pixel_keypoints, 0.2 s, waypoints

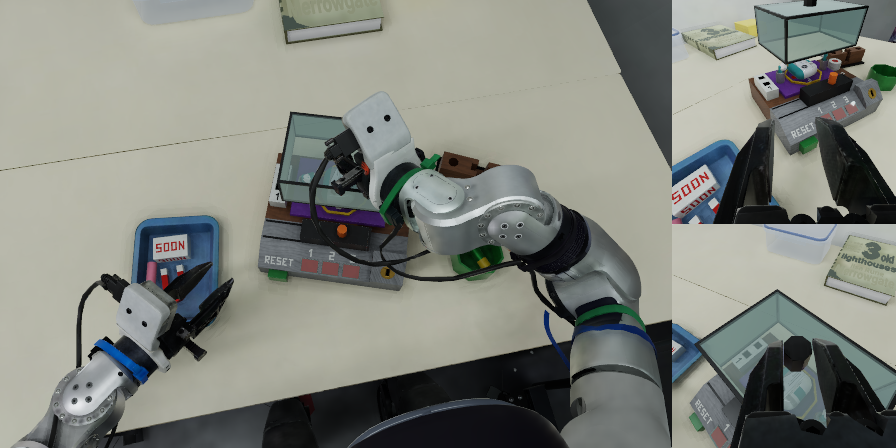R 7 -89 571, -53 -47 71, 79 -57 21, 18. L -138 62 575, 58 -64 51, 80 56 -21, 26. Camera 686, 0 -35 -94

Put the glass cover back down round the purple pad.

R571457533500398531514384524 L299701500395596501368565499
